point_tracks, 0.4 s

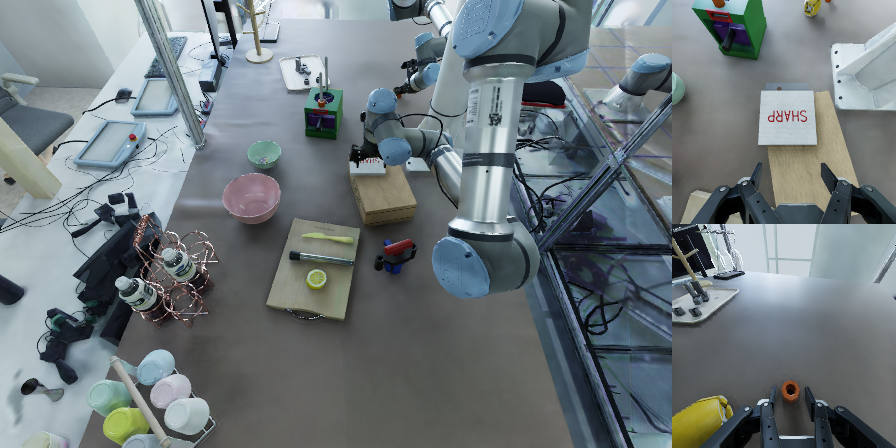R 309 -633 1660, -25 -12 96, 94 -28 21, 45. L 119 -198 1178, -1 39 92, 100 0 1, 88. Camera 1000, 1 -59 -81
0: (411.8, 85.7, 1.545)
1: (394.2, 93.6, 1.653)
2: (406.3, 90.9, 1.667)
10: (374.6, 144.8, 1.067)
11: (386.6, 166.0, 1.178)
12: (355.0, 166.1, 1.178)

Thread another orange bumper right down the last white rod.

0: (410.4, 86.4, 1.558)
1: (396.7, 93.4, 1.671)
2: (401.3, 92.4, 1.676)
